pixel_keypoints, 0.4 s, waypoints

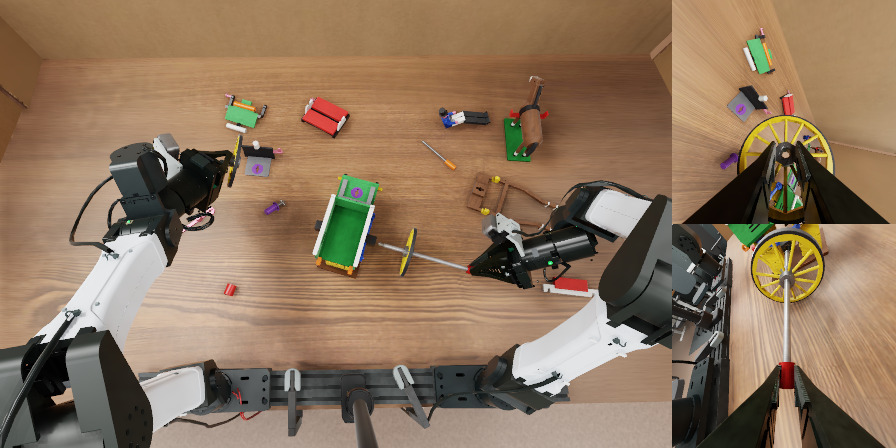R 272 86 741, -79 32 53, 25 -62 74, 16. L -204 -117 705, 39 -57 72, 39 -61 -69, 22. Camera 791, 0 -32 -95

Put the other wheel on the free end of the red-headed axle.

R705541500639572508639561492 L393523617441476600441487576
